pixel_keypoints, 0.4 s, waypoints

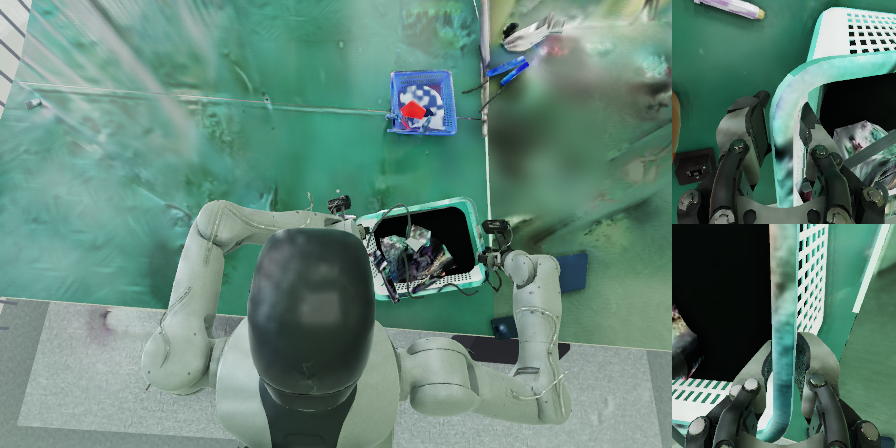R 463 99 1263, -21 -9 97, 98 -4 21, 17. L 77 28 1279, 27 -4 96, 92 -28 -27, 24. Camera 1330, 1 -30 -95

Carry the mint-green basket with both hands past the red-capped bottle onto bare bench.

R675551462647542467652541464 L515510463527506470520508464
